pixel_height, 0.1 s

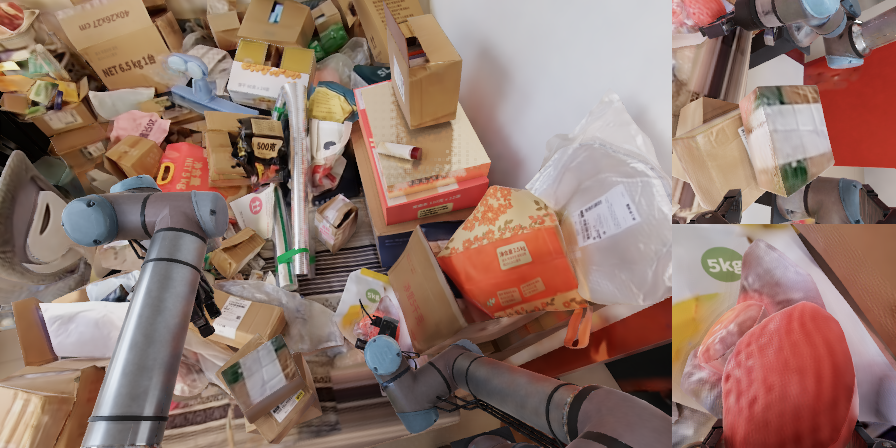R 112 999 228, 9 97 24, 94 0 -35, 83. L -263 652 199, 40 66 -64, 22 -75 -63, 88. Camera 1095, -2 82 57, 100 2 0

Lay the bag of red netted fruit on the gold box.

R378351144500500500460 L213326443
